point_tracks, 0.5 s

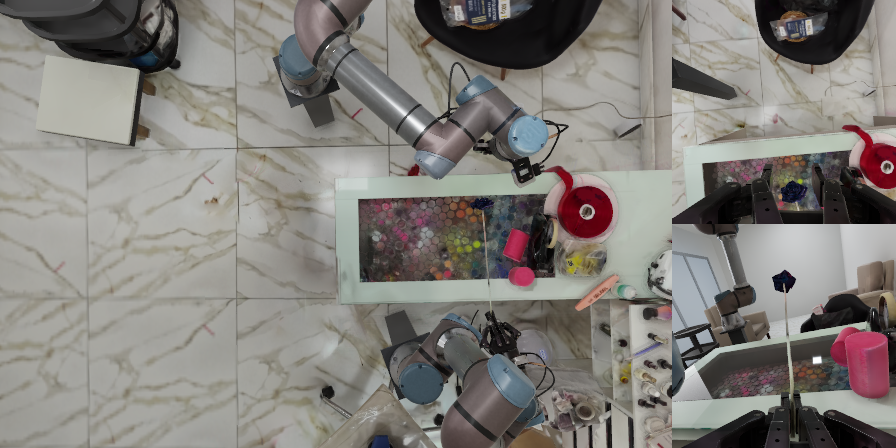R 453 269 1895, -29 -89 34, 95 -22 22, 6. L 388 -178 1564, 4 -1 100, 100 8 -4, 43. Camera 1981, -4 1 -100
0: (506.0, 355.1, 1.853)
1: (486.5, 316.8, 1.892)
2: (494.4, 314.5, 1.897)
10: (507.4, 145.2, 1.444)
11: (509.2, 151.6, 1.563)
12: (482.9, 149.7, 1.565)

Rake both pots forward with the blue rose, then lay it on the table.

0: (487.2, 316.2, 1.812)
1: (458.5, 290.6, 1.891)
2: (463.7, 286.2, 1.890)
10: (507.4, 145.1, 1.444)
11: (509.3, 151.5, 1.563)
12: (482.8, 149.7, 1.565)
